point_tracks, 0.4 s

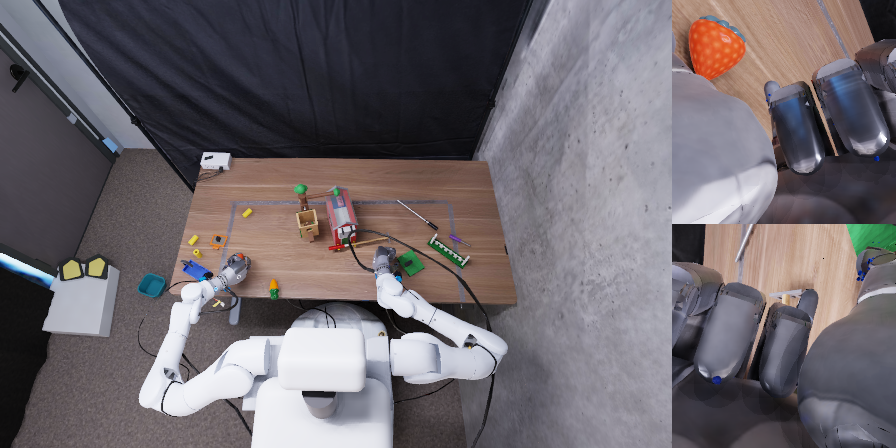R 241 144 1459, 74 -12 66, 47 79 -39, 37, tips -59 -139 235, -56 -185 235, -28 -145 135, -6 -146 132, 13 -153 122. L -428 156 1490, -36 -56 75, 91 -40 15, 76, tips -80 125 219, -82 214 219, -37 152 123, -16 154 122, 3 162 113. Camera 1455, -2 -46 -89
0: (374.7, 264.4, 1.380)
1: (390.4, 252.9, 1.470)
2: (397.9, 264.4, 1.448)
3: (-0.059, -0.139, 0.235)
4: (-0.056, -0.185, 0.235)
5: (-0.028, -0.145, 0.135)
6: (-0.006, -0.146, 0.132)
7: (0.013, -0.153, 0.122)
10: (239.5, 280.0, 1.401)
11: (245.7, 256.2, 1.497)
12: (224.3, 265.5, 1.483)
13: (-0.080, 0.125, 0.219)
14: (-0.082, 0.214, 0.219)
15: (-0.037, 0.152, 0.123)
16: (-0.016, 0.154, 0.122)
17: (0.003, 0.162, 0.113)

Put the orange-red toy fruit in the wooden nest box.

0: (382.2, 269.1, 1.385)
1: (397.1, 256.0, 1.474)
2: (405.2, 267.9, 1.452)
10: (239.5, 280.0, 1.401)
11: (245.9, 256.1, 1.498)
12: (224.0, 265.6, 1.483)
16: (-0.016, 0.154, 0.121)
